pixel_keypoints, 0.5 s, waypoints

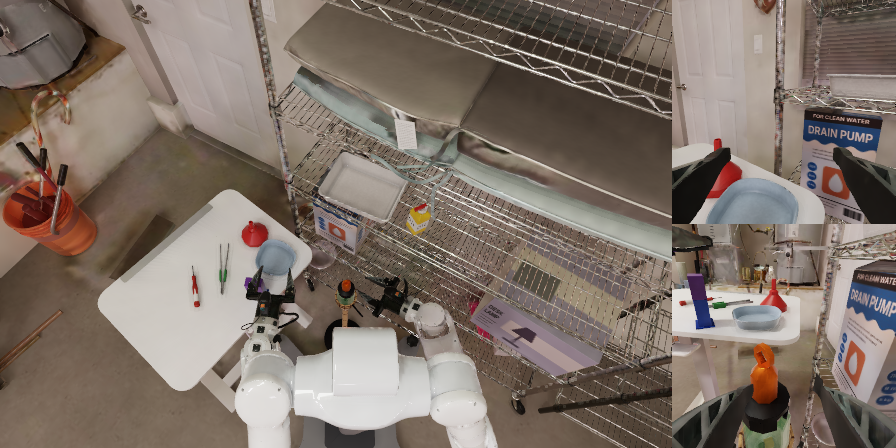R 95 211 1313, -80 -34 49, 55 -75 37, 53. L -188 149 1227, 10 -85 51, 99 8 -8, 88. Camera 1297, -1 -49 -87

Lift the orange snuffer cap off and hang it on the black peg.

R556617511520610513529587512
